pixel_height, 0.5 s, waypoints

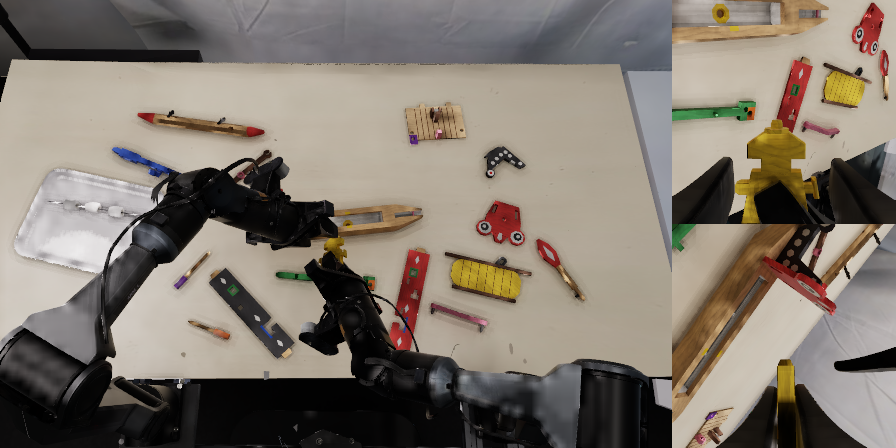R 8 765 213, -29 53 80, -64 -73 25, 8. L -15 737 253, 64 77 2, 77 -64 7, 48. Camera 933, 2 94 34, 100 -2 0

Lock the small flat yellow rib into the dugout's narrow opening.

R350248156487525494492 L301223204522527513494
